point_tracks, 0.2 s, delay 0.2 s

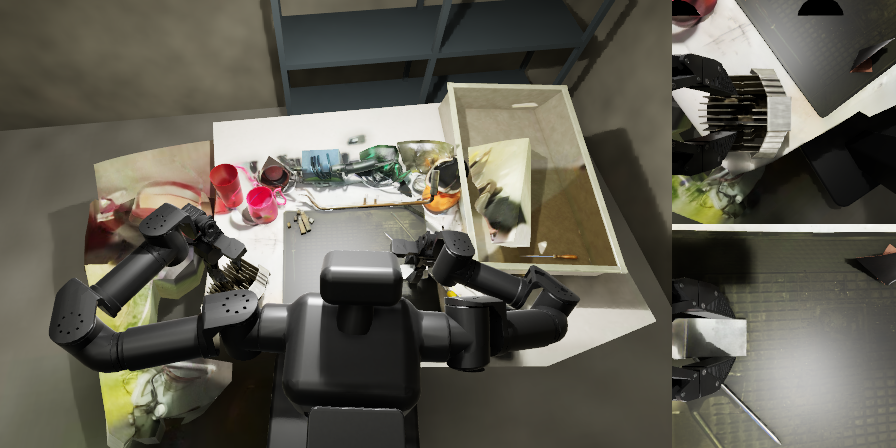R 250 160 1334, -16 47 87, 0 -88 48, 49. L -317 139 1176, 10 54 83, -55 73 -41, 49. Camera 1275, 0 -47 -88
0: (421.9, 257.0, 1.230)
1: (410.5, 280.8, 1.317)
2: (408.6, 261.7, 1.351)
10: (215.8, 251.0, 1.075)
11: (222.2, 279.4, 1.162)
12: (237.5, 261.6, 1.189)

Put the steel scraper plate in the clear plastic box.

0: (434.8, 242.7, 1.146)
1: (420.9, 264.4, 1.241)
2: (419.8, 252.8, 1.260)
